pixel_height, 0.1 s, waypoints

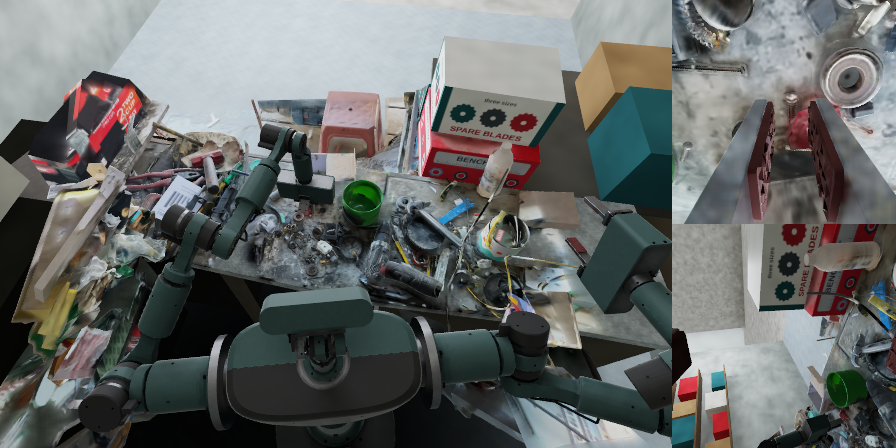R 439 596 349, -7 35 93, 4 94 -35, 86. L -93 930 604, 0 100 1, -98 0 19, 14. Camera 983, -1 86 51, 100 2 0

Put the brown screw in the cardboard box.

R583224387 L310212034501500500499
